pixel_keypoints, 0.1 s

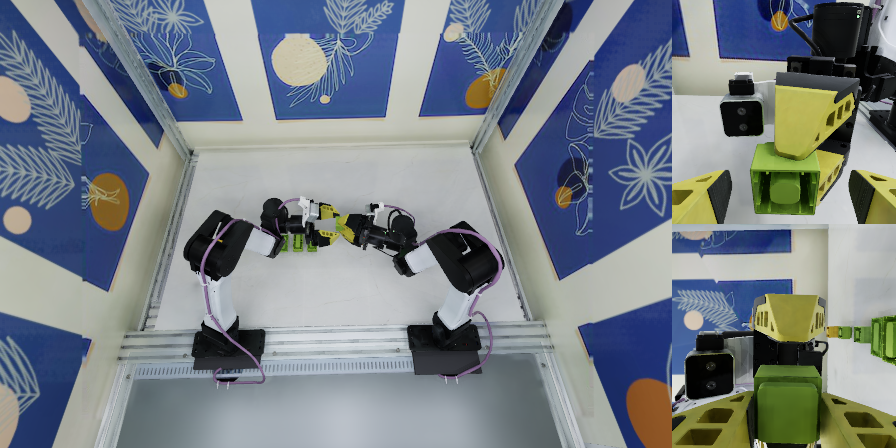R 12 3 929, -94 -28 20, 2 53 85, 31. L 3 2 931, 100 0 -1, -1 84 -54, 66. Camera 965, -1 -51 -86

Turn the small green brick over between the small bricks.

R543519500504499514504504486 L461500498501520497501479500
